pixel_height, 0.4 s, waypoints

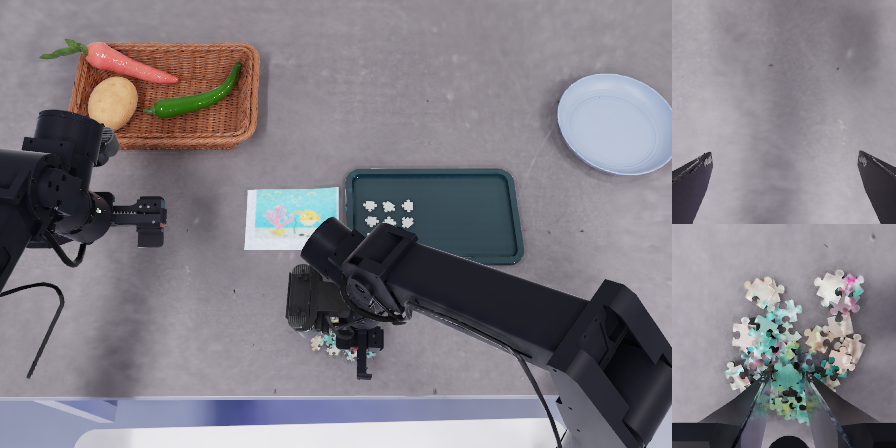R 38 822 214, -10 99 -5, 3 6 100, 21. L -275 709 308, 0 97 24, 100 0 1, 87. Camera 848, 1 91 41, 100 -1 0

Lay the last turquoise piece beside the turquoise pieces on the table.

R355330022499500499501 L113233139500500500501
